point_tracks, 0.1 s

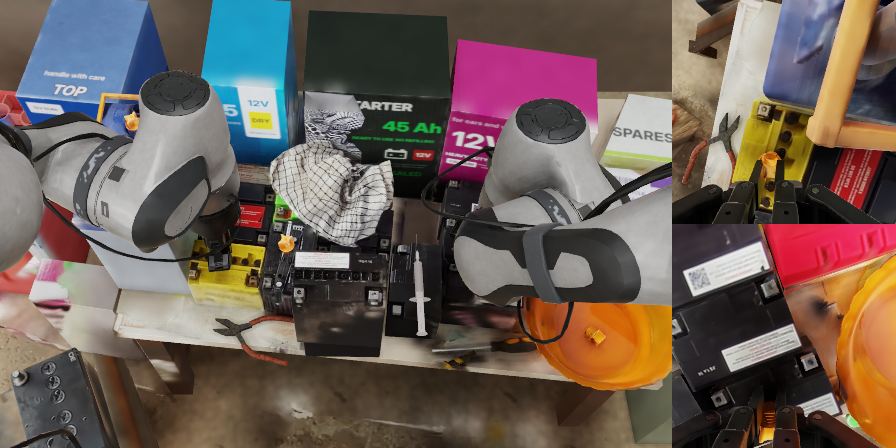R 214 69 1052, 0 50 87, 87 42 -25, 14. L -158 41 1054, 1 49 87, -14 -86 49, 13. Camera 1049, -1 -49 -87
0: (504.9, 231.0, 0.948)
1: (477.4, 267.5, 1.057)
2: (499.8, 278.2, 1.048)
10: (210.9, 209.7, 0.950)
11: (222.9, 242.9, 1.062)
12: (224.6, 263.6, 1.046)

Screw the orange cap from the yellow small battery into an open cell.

0: (505.7, 229.2, 0.944)
1: (482.1, 268.1, 1.050)
2: (495.3, 274.5, 1.046)
10: (210.6, 208.1, 0.946)
11: (223.2, 245.7, 1.055)
12: (224.2, 258.4, 1.045)
